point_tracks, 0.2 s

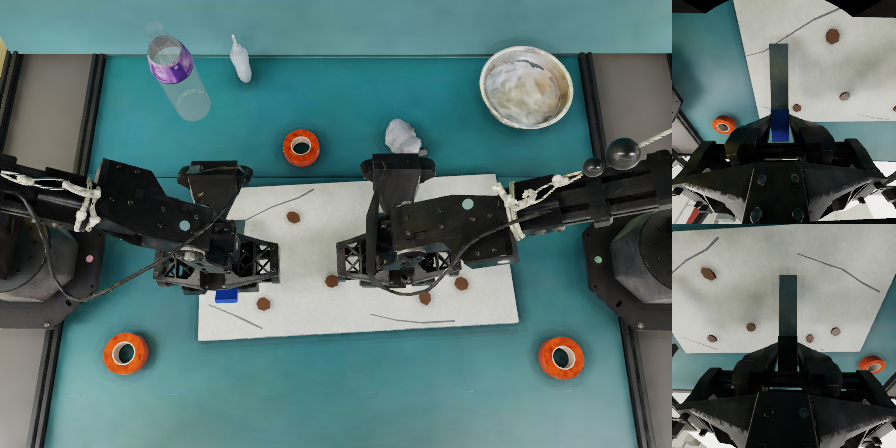R 78 67 711, 2 28 96, 100 -5 -1, 25. L -149 79 711, -1 34 94, 100 -3 3, 27. Camera 792, -1 -29 -96
0: (400.9, 252.5, 0.596)
1: (376.0, 273.0, 0.712)
2: (408.5, 271.5, 0.711)
10: (210.4, 256.7, 0.598)
11: (246.1, 280.0, 0.712)
12: (212.1, 281.1, 0.710)

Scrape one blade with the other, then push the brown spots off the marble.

0: (413.7, 283.6, 0.586)
1: (396.3, 298.7, 0.701)
2: (410.9, 298.3, 0.701)
10: (217.3, 288.0, 0.589)
11: (241.5, 306.7, 0.703)
12: (226.8, 307.2, 0.702)
